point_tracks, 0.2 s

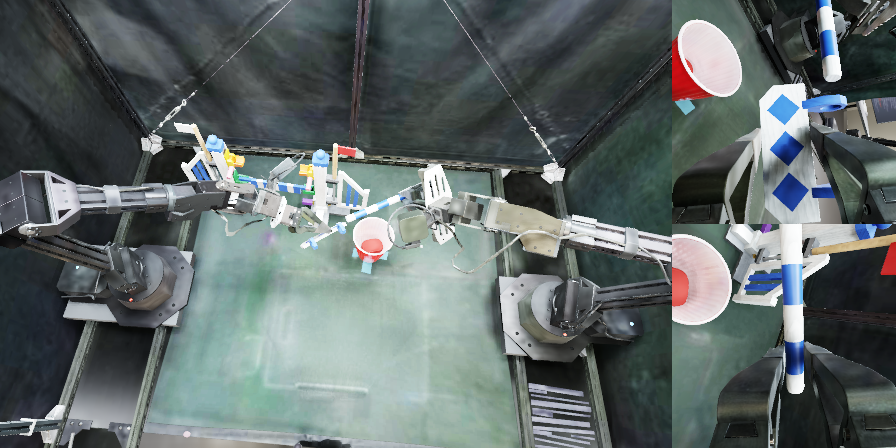R 142 -57 823, -54 -18 82, -28 -88 -38, 13. L -24 12 832, 92 30 26, 27 1 -96, 37. Camera 984, 1 -42 -91
0: (447.5, 205.2, 0.725)
1: (405.2, 204.1, 0.830)
2: (401.7, 189.7, 0.817)
10: (270.4, 212.4, 0.800)
11: (328.1, 230.1, 0.805)
12: (321.5, 229.3, 0.860)

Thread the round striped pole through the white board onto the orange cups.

0: (447.5, 205.2, 0.725)
1: (404.5, 201.3, 0.827)
2: (402.4, 192.6, 0.820)
10: (273.2, 205.0, 0.806)
11: (327.8, 225.3, 0.821)
12: (326.0, 225.3, 0.840)
